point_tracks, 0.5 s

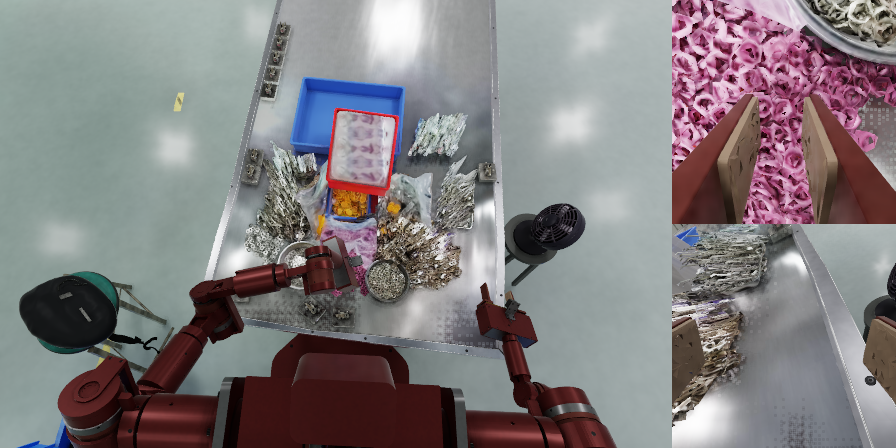R 448 191 1089, 6 -69 72, 93 31 22, 74. L 45 135 1159, 32 24 92, 29 89 -34, 17. Camera 1167, -1 -37 -93
0: (507.4, 330.9, 1.003)
1: (482.4, 288.0, 1.079)
2: (510.6, 297.1, 1.099)
10: (338.7, 263.5, 1.049)
11: (353.2, 275.4, 1.153)
12: (349.3, 263.7, 1.165)

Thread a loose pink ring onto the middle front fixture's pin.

0: (508.2, 330.5, 1.001)
1: (483.1, 287.5, 1.077)
2: (511.3, 296.6, 1.097)
10: (342.6, 263.7, 1.052)
11: (356.6, 274.9, 1.157)
12: (352.9, 263.5, 1.169)
